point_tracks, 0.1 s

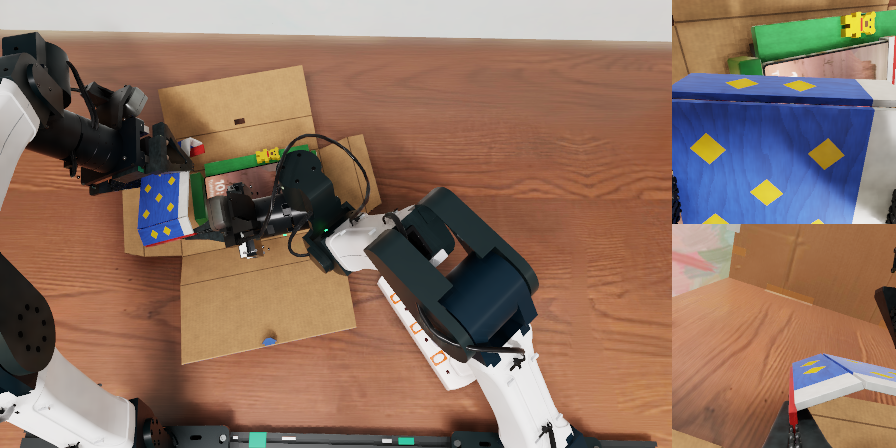R -199 16 660, -98 21 -2, -21 -98 5, 3. L -251 -74 674, 45 18 87, 89 -21 -42, 92. Camera 750, -1 -39 -92
0: (277.7, 217.0, 0.662)
1: (195.4, 243.1, 0.660)
2: (192.2, 227.4, 0.661)
10: (83.3, 144.8, 0.569)
11: (190.3, 161.9, 0.650)
12: (133.0, 181.9, 0.697)

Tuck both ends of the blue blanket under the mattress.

0: (278.7, 217.2, 0.663)
1: (196.3, 242.2, 0.661)
2: (193.6, 228.2, 0.662)
10: (83.4, 144.9, 0.569)
11: (186.2, 163.4, 0.653)
12: (136.9, 180.8, 0.694)
